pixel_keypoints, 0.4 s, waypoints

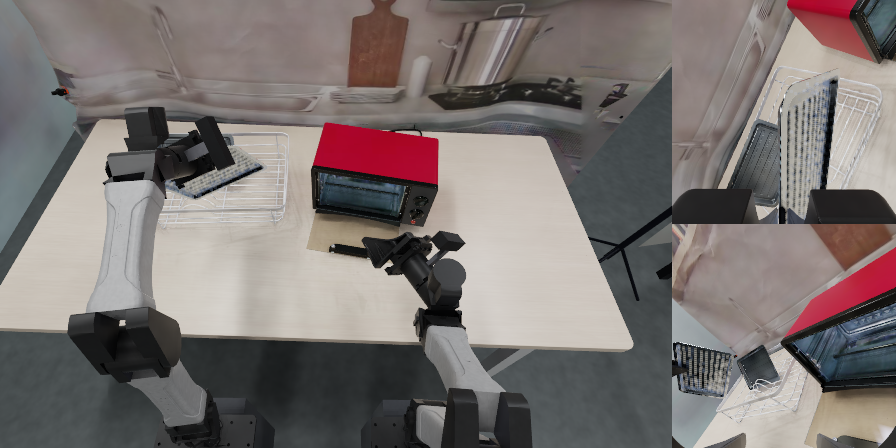R 84 43 815, -49 -73 48, 62 10 78, 60. L -306 -128 795, 21 -27 94, 39 91 17, 7. Camera 892, 3 -57 -82

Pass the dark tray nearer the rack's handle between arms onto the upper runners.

R580563462526516461545504453 L333421473384413458379399463
